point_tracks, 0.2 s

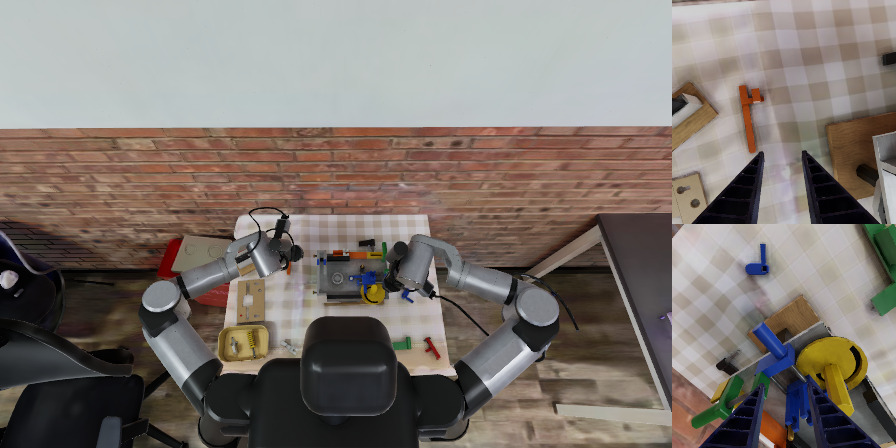R 174 178 1096, -2 35 94, -56 77 -30, 38. L -152 100 1202, 18 2 98, 98 6 -18, 33. Camera 1296, 0 -45 -89
0: (397.2, 271.3, 0.984)
1: (394.7, 272.1, 1.105)
2: (385.5, 286.8, 1.088)
10: (281.4, 254.7, 1.084)
11: (300.1, 253.1, 1.197)
12: (285.7, 251.9, 1.207)

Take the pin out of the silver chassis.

0: (398.2, 270.0, 0.984)
1: (395.1, 271.4, 1.105)
2: (385.2, 285.9, 1.087)
10: (281.6, 255.6, 1.098)
11: (299.1, 253.6, 1.213)
12: (285.0, 252.5, 1.221)
